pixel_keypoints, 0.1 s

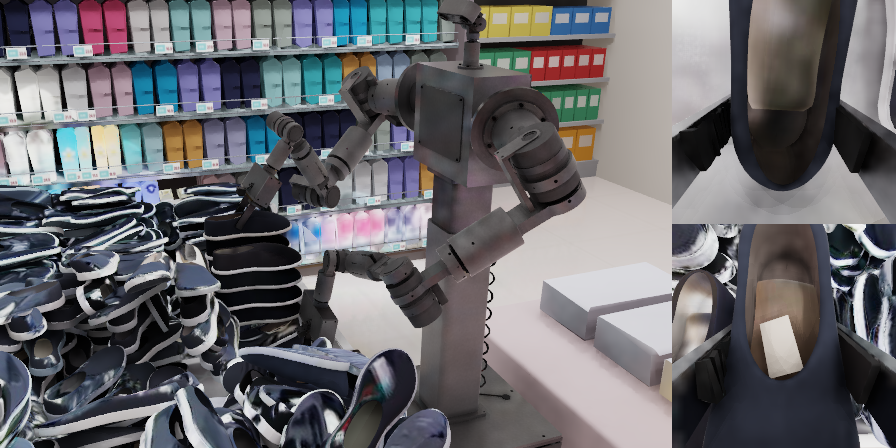R -282 -9 1969, -54 84 9, -35 -32 88, 53. L -73 367 1916, -19 91 37, -34 -42 84, 57. Camera 1068, 0 -94 -34

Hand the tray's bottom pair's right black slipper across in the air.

R424447501404502509401495494 L481635496472685487475696505
